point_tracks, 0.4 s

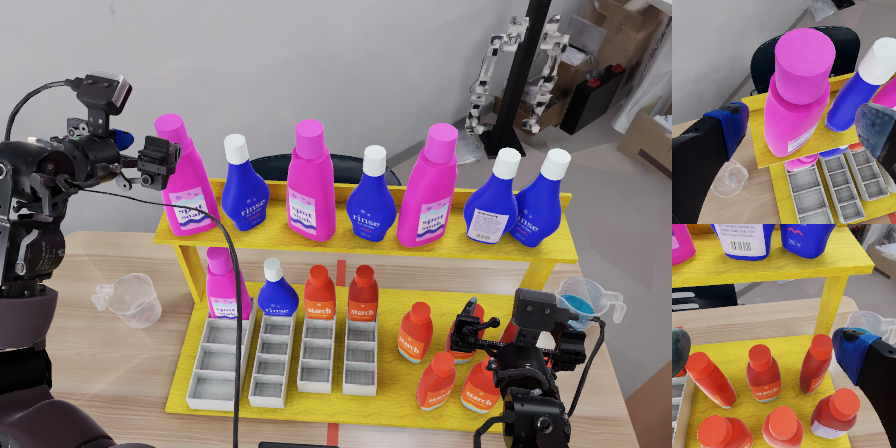R 245 117 724, 15 -51 84, 99 12 -11, 90. L -246 -106 688, 28 -28 92, 95 24 -21, 68. Camera 940, 0 -65 -76
0: (521.9, 370.9, 0.623)
1: (469.2, 301.6, 0.730)
2: (549.0, 312.1, 0.718)
10: (88.3, 160.6, 0.578)
11: (181.8, 152.5, 0.678)
12: (125.1, 138.7, 0.697)

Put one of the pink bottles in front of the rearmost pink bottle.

0: (521.9, 370.9, 0.623)
1: (469.3, 301.5, 0.730)
2: (549.0, 312.0, 0.718)
10: (104.7, 151.1, 0.596)
11: (193.0, 143.5, 0.697)
12: (137.6, 130.7, 0.715)
